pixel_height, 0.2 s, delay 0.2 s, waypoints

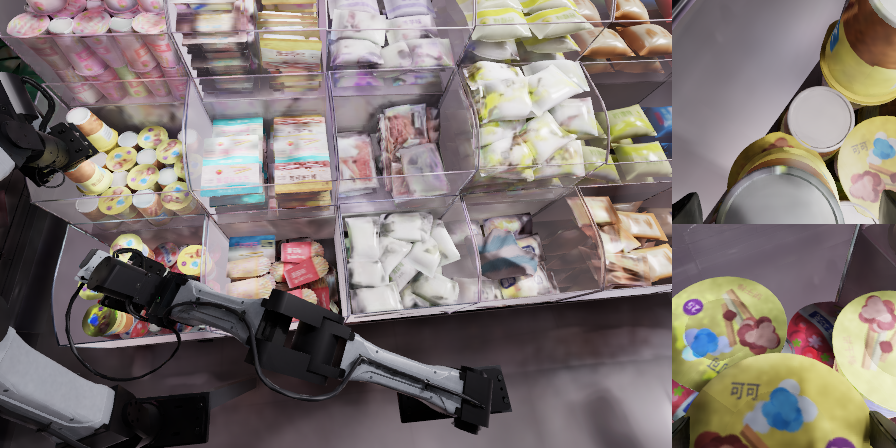R -431 668 153, -77 58 28, 34 0 94, 66. L -520 535 367, -40 80 44, 74 -1 67, 70. Camera 705, 4 92 40, 100 -4 0

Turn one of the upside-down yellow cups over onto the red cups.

R131282017498500497486 L072164156498500498500
